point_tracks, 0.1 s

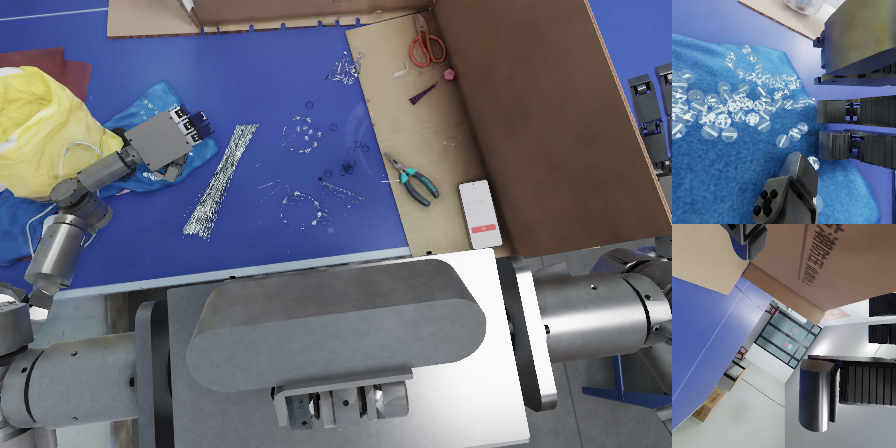R 470 -158 601, -12 -86 49, 3 49 87, 124, tips -60 -28 152, -103 -170 146, -78 -190 142, -5 -90 64. L -363 -212 948, -16 -13 98, 56 -83 -2, 15, tips -57 94 116, -56 113 112, -32 136 121, -11 105 32. Camera 910, 0 -17 -99
0: (679.0, 185.3, 0.542)
1: (669.2, 86.0, 0.538)
2: (609.1, 153.2, 0.663)
3: (-0.060, -0.028, 0.152)
4: (-0.103, -0.170, 0.146)
5: (-0.078, -0.190, 0.142)
6: (-0.005, -0.090, 0.064)
10: (177.1, 132.9, 0.830)
11: (192.9, 132.0, 0.947)
12: (185.0, 144.0, 0.948)
13: (-0.057, 0.094, 0.116)
14: (-0.056, 0.113, 0.112)
15: (-0.032, 0.136, 0.121)
16: (-0.011, 0.105, 0.032)

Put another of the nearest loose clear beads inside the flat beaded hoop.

0: (678.9, 185.2, 0.542)
1: (669.0, 86.0, 0.539)
2: (609.0, 153.3, 0.664)
4: (-0.103, -0.169, 0.146)
5: (-0.079, -0.190, 0.142)
10: (176.8, 132.4, 0.830)
11: (192.7, 131.5, 0.947)
12: (184.4, 144.1, 0.948)
